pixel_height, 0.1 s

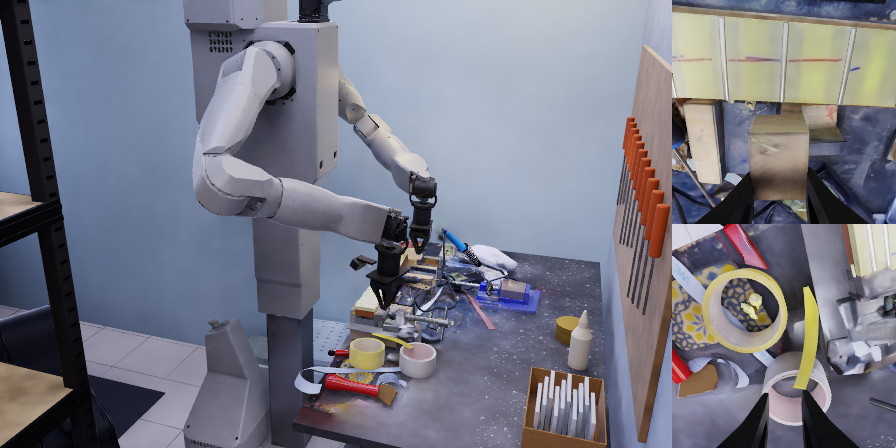R 126 751 1465, -5 100 3, 61 1 80, 20. L 271 794 1935, -4 100 -3, 26 4 97, 31. Base. Camera 912, 0 34 94, 100 0 0

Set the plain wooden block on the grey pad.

R386304161500500500499 L420255106502507500469
